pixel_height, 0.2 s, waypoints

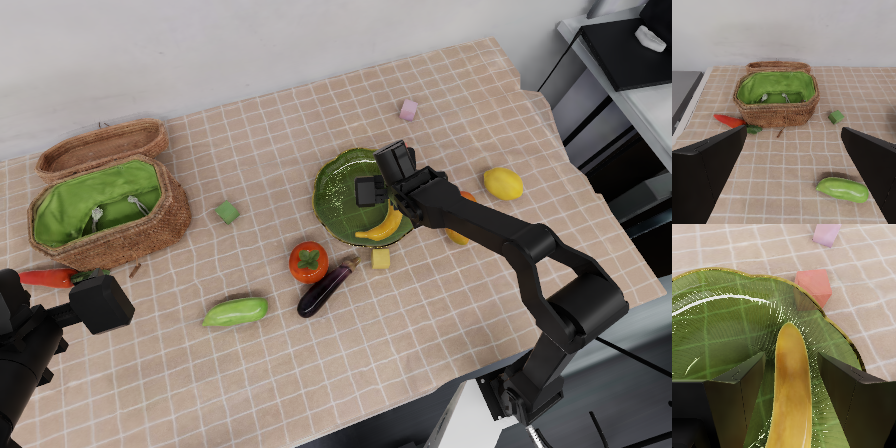R 132 719 390, -1 79 61, 100 -4 6, 48. L -344 454 98, -26 62 74, 95 1 32, 86. Camera 756, 0 93 38, 100 0 0

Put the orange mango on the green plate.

R400181059499501501501 L061288302500500500501
